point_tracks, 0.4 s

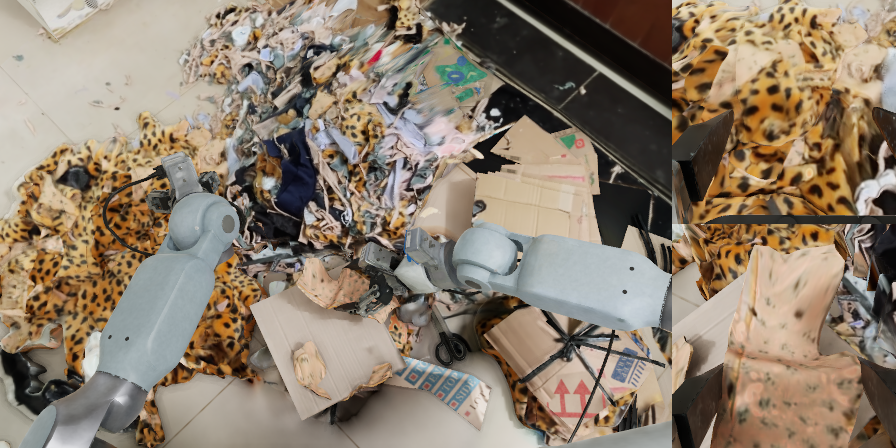R 10 120 1059, -74 24 63, 20 -82 54, 82. L -304 -79 1104, -37 -27 89, 89 -37 26, 88. Camera 1181, 0 -38 -93
0: (393.2, 277.1, 0.983)
1: (335.7, 313.6, 1.031)
2: (346.3, 265.1, 1.087)
10: (187.5, 197.2, 0.998)
11: (205.3, 173.4, 1.119)
12: (151.3, 193.0, 1.090)

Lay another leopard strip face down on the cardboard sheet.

0: (394.3, 284.1, 0.996)
1: (341.9, 316.3, 1.057)
2: (348.6, 273.5, 1.097)
10: (185.5, 197.0, 1.044)
11: (200.2, 175.9, 1.166)
12: (147.3, 193.4, 1.131)
